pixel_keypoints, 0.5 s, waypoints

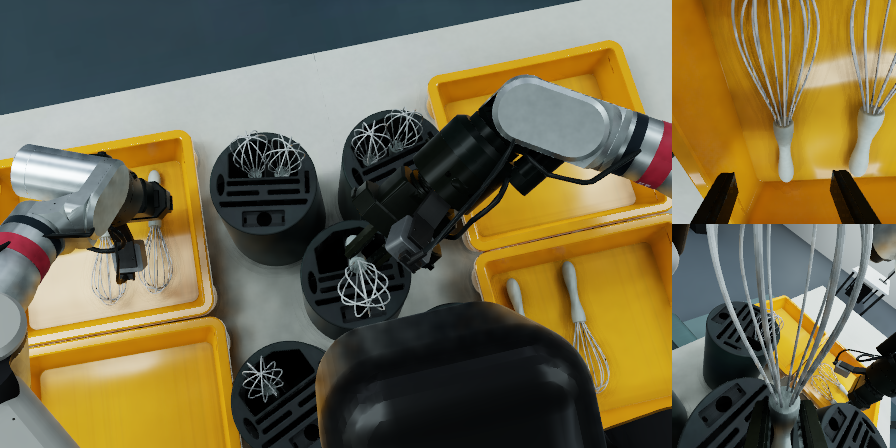R 29 40 781, -68 65 34, -73 -65 -22, 14. L -302 -23 1050, 4 12 99, -99 10 3, 62. Camera 1097, 0 -23 -97

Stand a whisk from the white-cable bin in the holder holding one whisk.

R530594531462716473450697487 L281459500281482500335474500
